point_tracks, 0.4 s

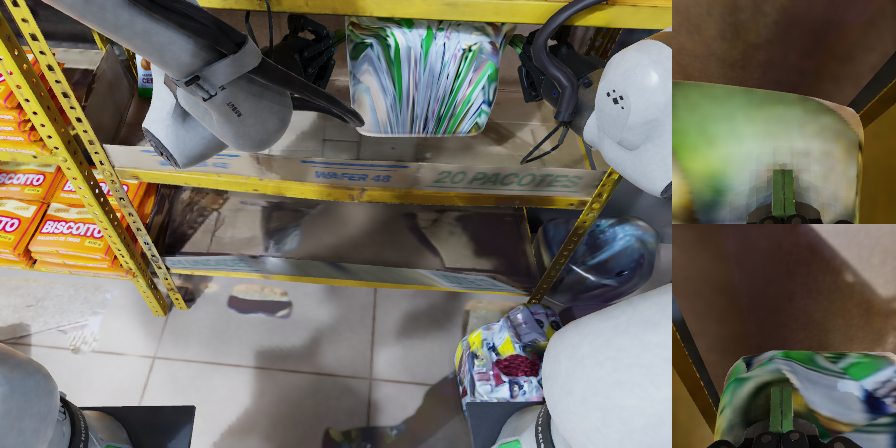R 285 -286 775, -32 -69 65, -6 70 71, 1. L 5 -298 785, 67 -59 46, -22 -74 -63, 0. Camera 1230, 1 -58 -82
0: (566.2, 79.9, 0.697)
1: (520.5, 35.2, 0.768)
2: (516.3, 47.8, 0.783)
10: (285.1, 70.1, 0.730)
11: (337.7, 29.8, 0.779)
12: (340.5, 42.2, 0.791)

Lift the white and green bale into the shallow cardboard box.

0: (547.2, 72.1, 0.736)
1: (507.2, 30.2, 0.808)
2: (503.6, 42.2, 0.823)
10: (302.5, 63.9, 0.767)
11: (351.6, 24.5, 0.813)
12: (354.3, 36.6, 0.826)
